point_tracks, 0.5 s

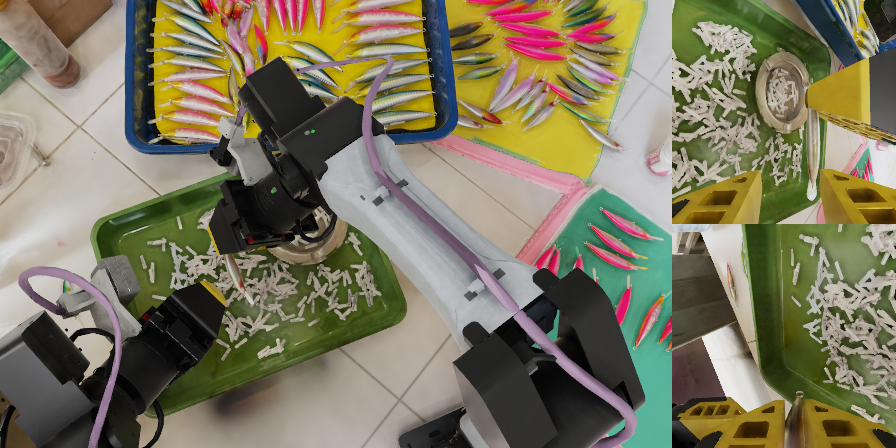R -119 22 651, -65 47 60, 65 -7 75, 9. L -141 83 623, 40 -51 76, 59 -49 -64, 30. Camera 768, 0 -23 -97
0: (293.9, 189.6, 0.578)
1: (218.5, 245.2, 0.640)
2: (239.0, 242.6, 0.662)
10: (128.2, 382.5, 0.532)
11: (214.4, 291.6, 0.607)
12: (193.6, 310.9, 0.639)

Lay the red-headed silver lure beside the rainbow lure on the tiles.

0: (287.8, 187.8, 0.577)
1: (213.2, 241.3, 0.640)
2: (227.5, 239.7, 0.655)
10: (125.9, 379.7, 0.523)
11: (213.2, 285.8, 0.595)
12: (191.7, 303.0, 0.628)
